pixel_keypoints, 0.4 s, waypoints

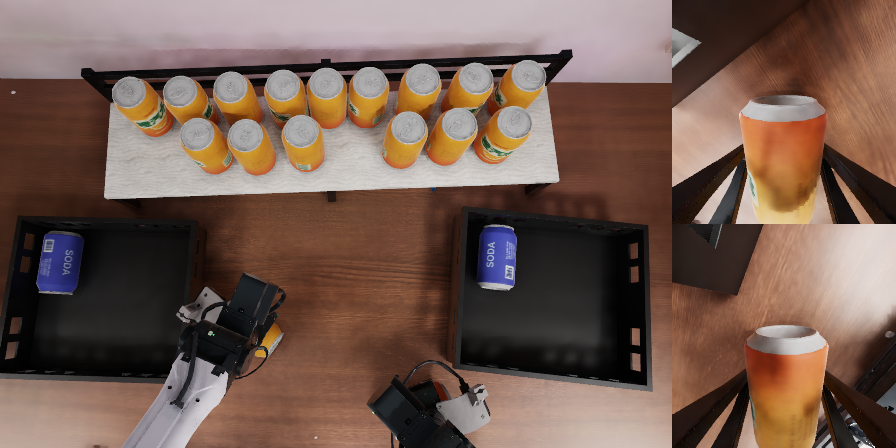R 153 321 762, 13 13 98, 39 91 -17, 66. L -161 185 793, -9 9 99, 55 -83 13, 66. Camera 849, -1 -19 -98

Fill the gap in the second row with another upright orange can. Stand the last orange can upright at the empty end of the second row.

R594811506585758500596795509 L403668508418640504404670509
